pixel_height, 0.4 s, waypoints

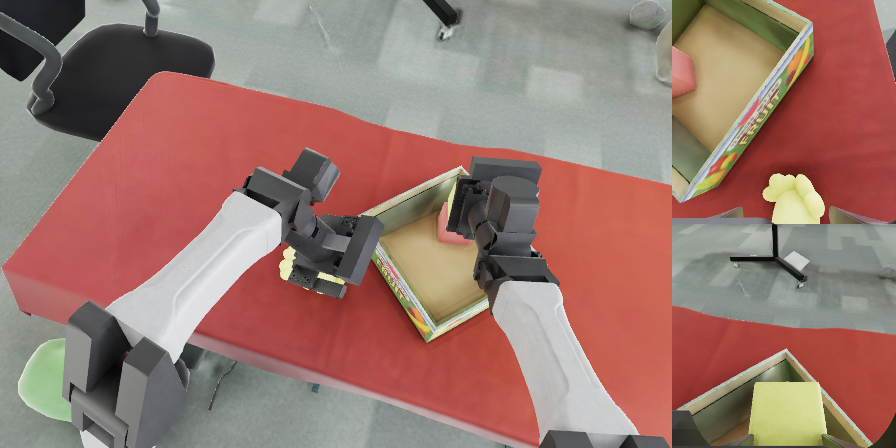R 241 644 408, 9 46 88, 99 0 -11, 49. L -7 665 313, 52 85 -5, -39 19 -90, 74. Camera 770, 0 86 51, 100 0 0

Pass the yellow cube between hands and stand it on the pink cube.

R471211126500500500459 L323265081492501503499
